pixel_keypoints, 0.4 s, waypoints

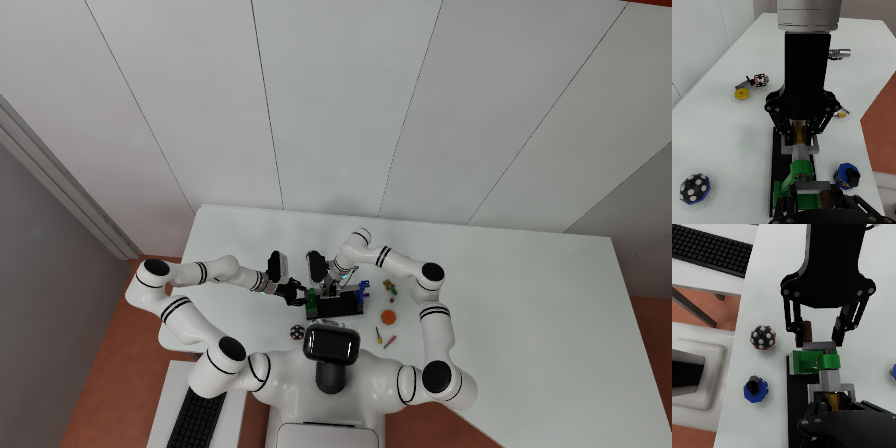R -33 219 1340, -28 52 81, -12 -85 51, 17. L -111 234 1324, 62 33 71, 13 85 -51, 40. Camera 1423, 3 -51 -86

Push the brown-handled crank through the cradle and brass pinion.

R500576500491603503490594497 L442594500469610508469601493
